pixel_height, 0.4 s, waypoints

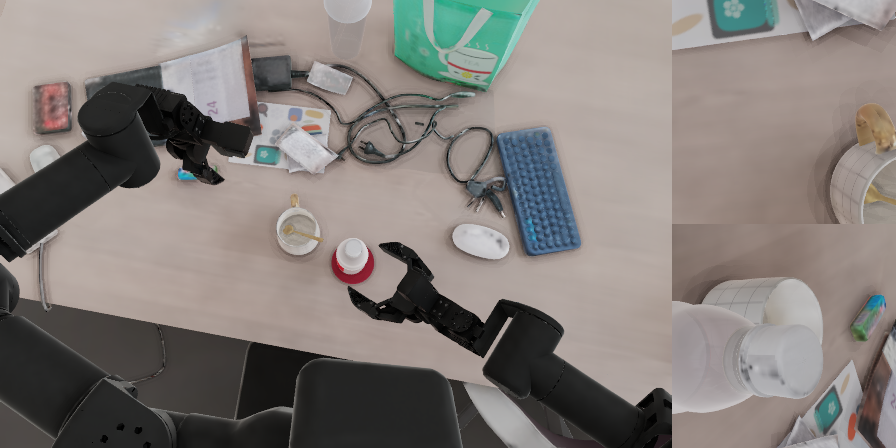R 58 1049 142, -67 56 49, 60 1 80, 96. L -219 1017 329, 19 98 -6, -28 0 -96, 47. Camera 1155, 0 98 21, 100 0 0

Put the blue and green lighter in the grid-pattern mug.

R409269135500499499500 L217164117509484534501
